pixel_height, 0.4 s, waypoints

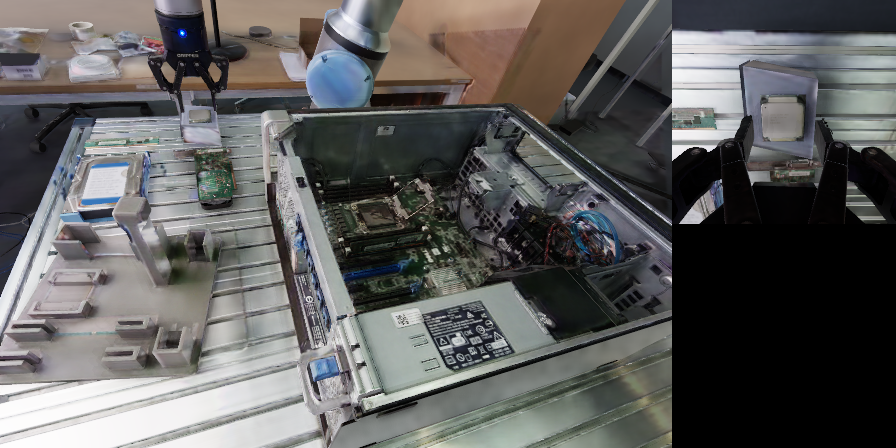R -244 352 641, 0 100 1, 96 0 30, 58. Camera 418, 9 72 69, 99 -12 0

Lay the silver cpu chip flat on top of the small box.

R195088102500500500530
